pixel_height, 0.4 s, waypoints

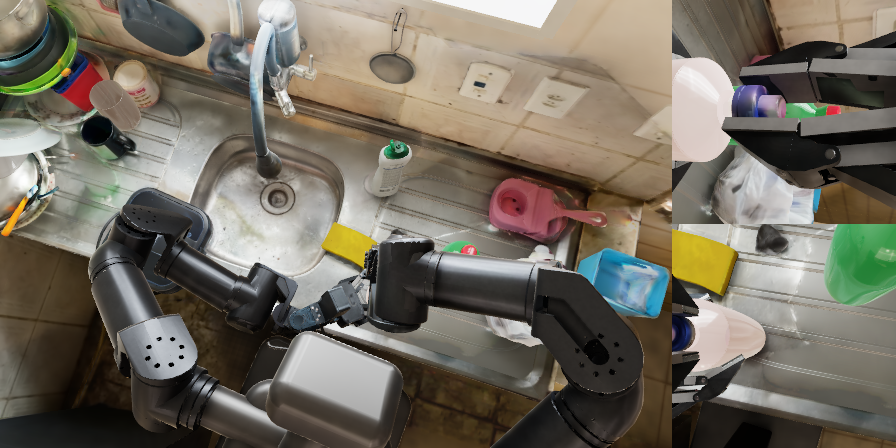R 95 994 150, 0 100 -1, -13 -1 -99, 25. L 100 1068 150, 89 26 38, 39 0 -92, 59. Camera 1201, -1 96 26, 100 1 0

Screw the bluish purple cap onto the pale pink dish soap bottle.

R387283207500510500475 L386289133499499500460
